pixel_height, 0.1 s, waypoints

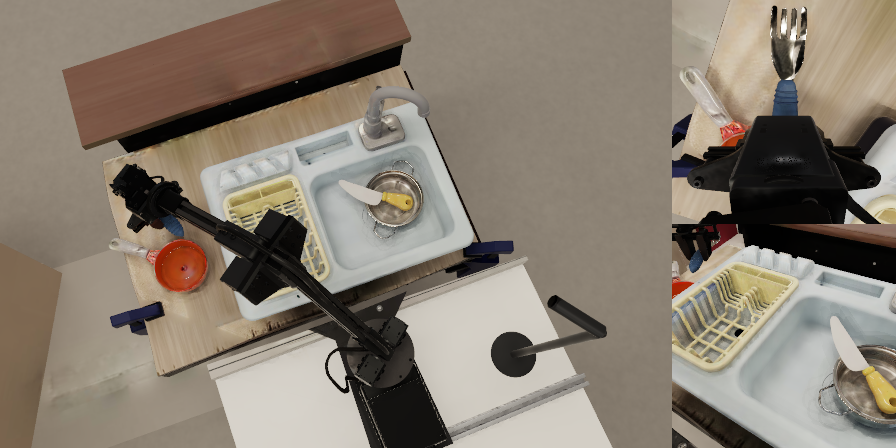R -288 946 290, 0 100 0, 69 0 72, 22. Camera 1001, 0 96 28, 100 0 0

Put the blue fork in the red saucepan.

R169236057501509501478
